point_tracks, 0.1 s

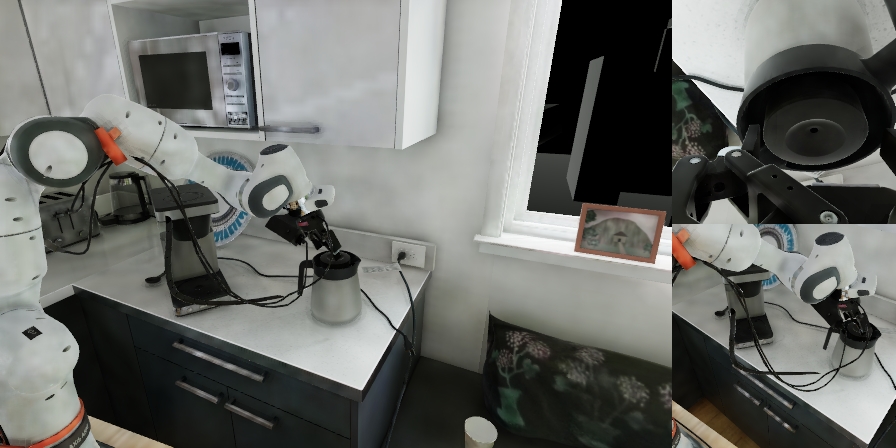R -20 83 1056, 36 75 55, -59 -27 76, 87. Camera 649, -2 -94 -35
0: (312.0, 221.4, 0.990)
1: (340.0, 260.0, 1.015)
2: (318.4, 247.3, 1.097)

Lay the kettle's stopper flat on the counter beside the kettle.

0: (312.5, 222.8, 0.993)
1: (340.3, 261.3, 1.019)
2: (318.7, 248.6, 1.100)
